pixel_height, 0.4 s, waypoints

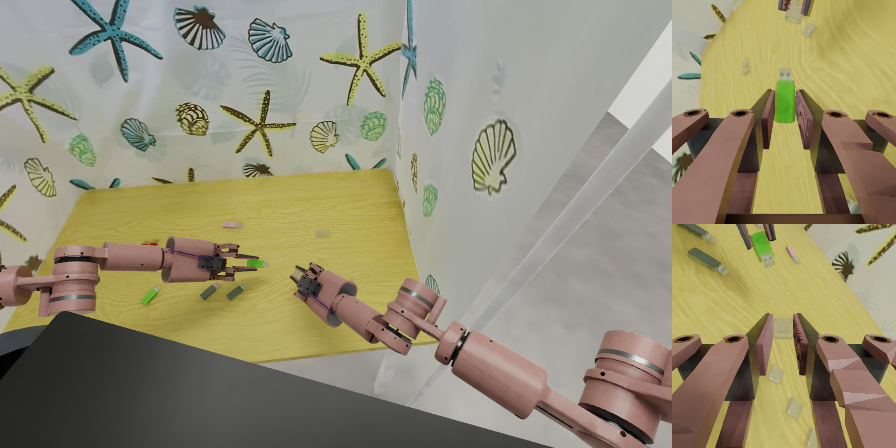R -88 649 389, -52 54 66, 46 -48 75, 17. L -203 641 416, 64 67 38, -12 58 -81, 19. Base. Head 15 50. Camera 728, 0 77 64, 100 0 0

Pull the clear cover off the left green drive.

R299278064476519517494 L214272076481442486494 B500500502
